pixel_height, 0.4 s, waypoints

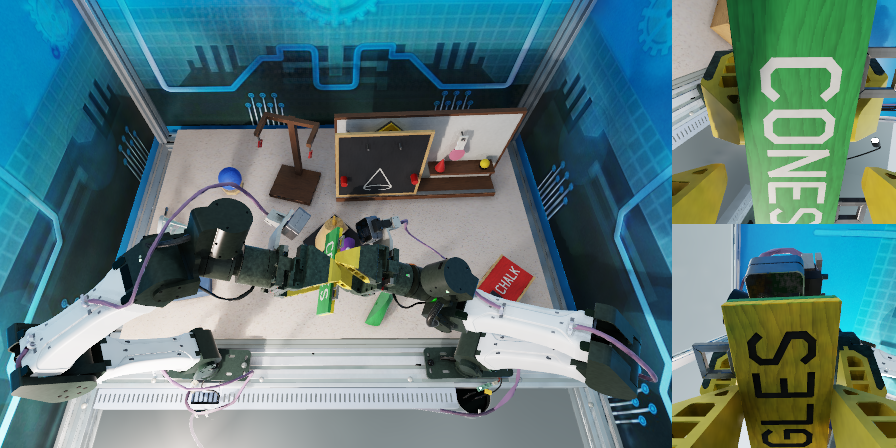R -5 560 249, -89 -45 5, -44 89 15, 45. L -24 558 219, 91 41 -3, 40 -90 -17, 74. Camera 961, -1 87 50, 100 1 0

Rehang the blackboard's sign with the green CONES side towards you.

R336262401500500500490 L324279404500500500493
